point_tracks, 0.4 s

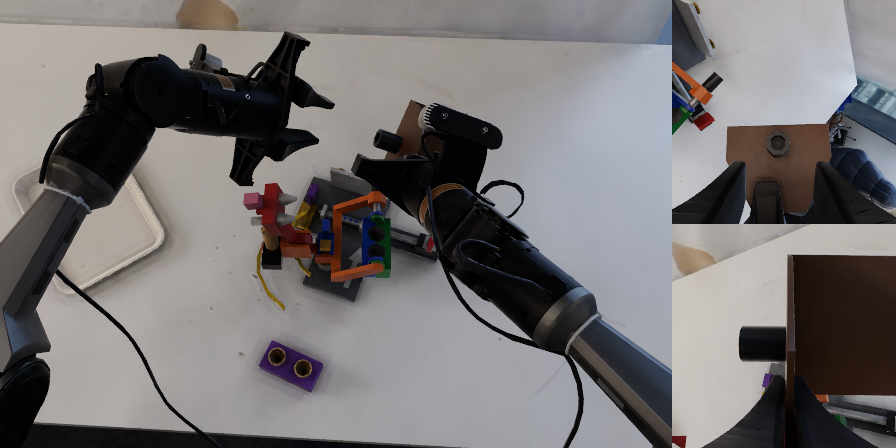R 83 -68 722, -19 -40 90, 91 28 32, 3. L -27 -118 686, 64 -3 77, 40 -84 -36, 37. Camera 873, -2 -43 -90
0: (441.9, 204.0, 0.614)
1: (397.9, 163.5, 0.718)
2: (414.8, 169.4, 0.725)
10: (229.6, 106.2, 0.594)
11: (322.2, 95.4, 0.676)
12: (302.6, 141.6, 0.696)

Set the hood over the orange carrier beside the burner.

0: (435.7, 201.0, 0.611)
1: (391.0, 159.2, 0.713)
2: (405.7, 164.3, 0.720)
10: (258.1, 109.9, 0.611)
11: (347.4, 103.4, 0.692)
12: (328.7, 149.2, 0.709)
